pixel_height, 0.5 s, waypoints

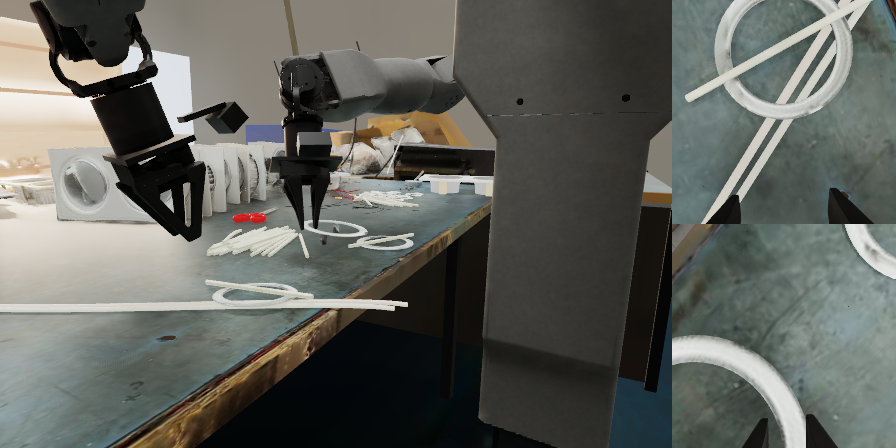R -40 129 650, 8 94 -34, -98 0 -21, 17. L -161 97 465, 28 94 20, 60 -1 -80, 39. Camera 196, 0 20 98, 100 0 0

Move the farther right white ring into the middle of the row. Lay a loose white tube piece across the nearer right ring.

R308235050500505501493 L173225101500500501501
